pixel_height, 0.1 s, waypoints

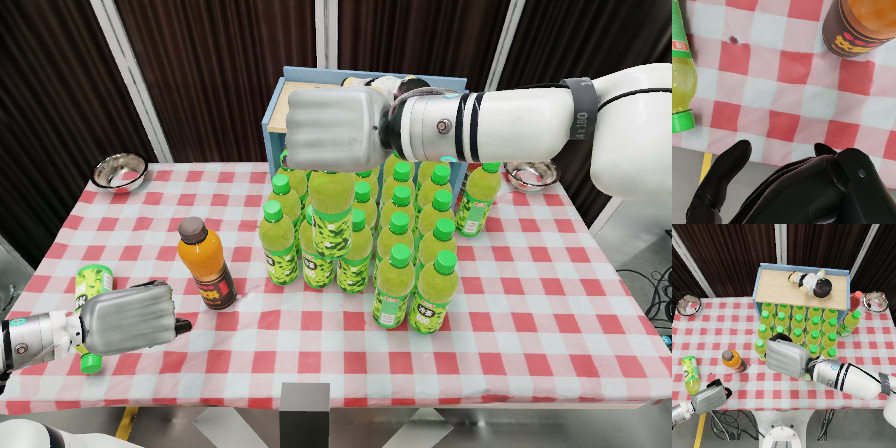R -5 328 379, 1 96 27, -100 0 2, 28, tips -33 98 110, -52 121 132, -44 85 76, -55 85 60, -71 83 44. L -276 575 285, -11 98 16, 98 8 17, 45, tips 30 93 118, 50 129 136, 51 84 90, 60 82 69, 72 87 49. Camera 704, 0 76 65, 100 0 0

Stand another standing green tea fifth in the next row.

R339229256495499501472t500500500i500500500 L104351078498484505506t500501499i500499500
